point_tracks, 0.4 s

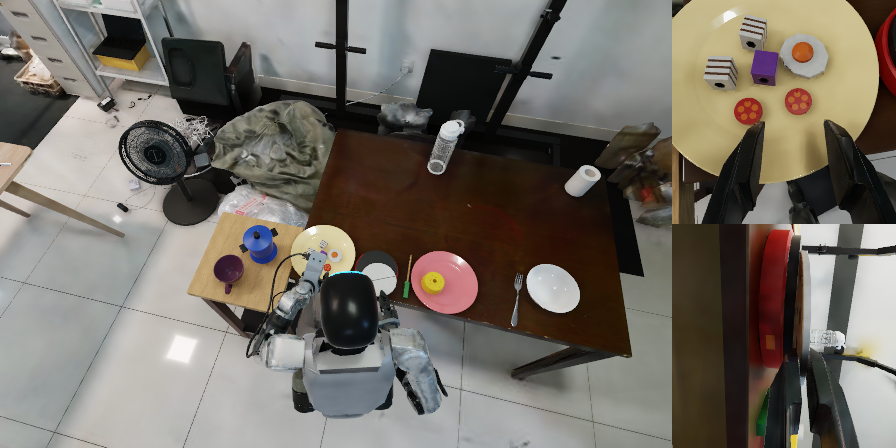R 151 228 1165, -13 -81 57, -2 -57 -82, 5. L -50 157 1186, 33 -31 89, 91 35 -22, 41. Camera 1163, 0 -49 -87
0: (390.2, 330.1, 1.096)
1: (381.9, 295.6, 1.175)
2: (382.5, 292.5, 1.155)
10: (306.2, 288.4, 1.079)
11: (329.3, 274.9, 1.179)
12: (312.6, 267.9, 1.192)

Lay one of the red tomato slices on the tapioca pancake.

0: (390.2, 330.1, 1.096)
1: (381.9, 295.3, 1.173)
2: (382.5, 292.7, 1.156)
10: (307.2, 289.0, 1.079)
11: (330.7, 275.9, 1.179)
12: (313.9, 268.6, 1.193)
